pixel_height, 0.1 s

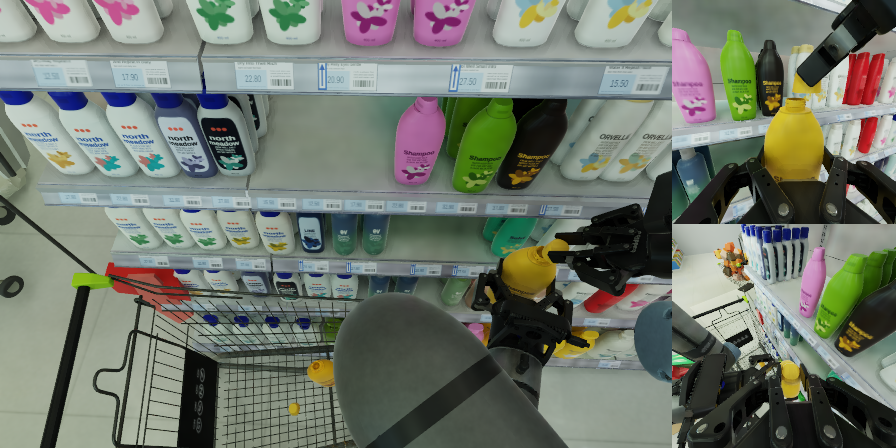R 311 545 284, -60 71 38, 54 0 84, 32. L 302 652 299, 37 16 91, 93 -2 -37, 79. Camera 656, -2 86 52, 100 2 0

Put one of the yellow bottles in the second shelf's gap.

R553245108500500500469 L526270003500500500460
